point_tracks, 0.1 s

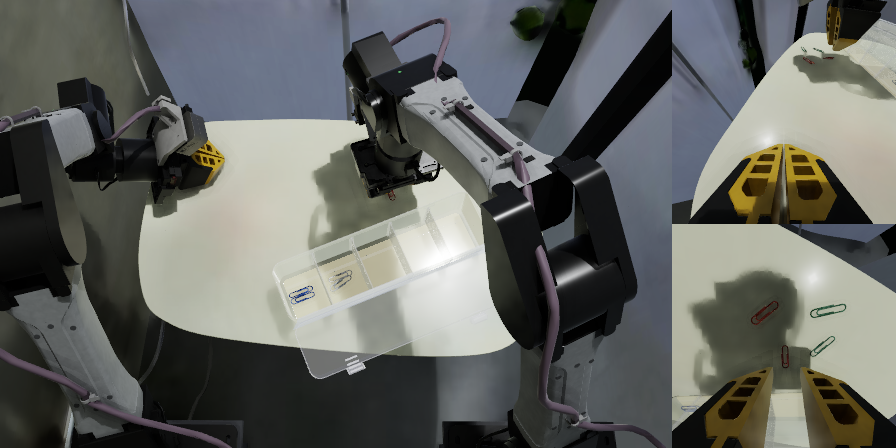R 75 -58 887, 0 30 95, 95 -30 9, 26. L -170 -89 927, 86 -4 51, 27 88 -39, 0. Camera 853, -1 -33 -94
0: (399.8, 143.5, 0.772)
1: (375.8, 185.7, 0.885)
2: (408.1, 175.7, 0.889)
10: (128.5, 160.0, 0.866)
11: (217.0, 166.9, 0.923)
12: (214.1, 154.9, 0.931)

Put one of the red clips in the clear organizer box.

0: (399.9, 143.5, 0.772)
1: (376.2, 185.7, 0.885)
2: (408.0, 175.9, 0.889)
10: (128.7, 147.3, 0.863)
11: (218.3, 152.0, 0.916)
12: (215.5, 139.6, 0.923)
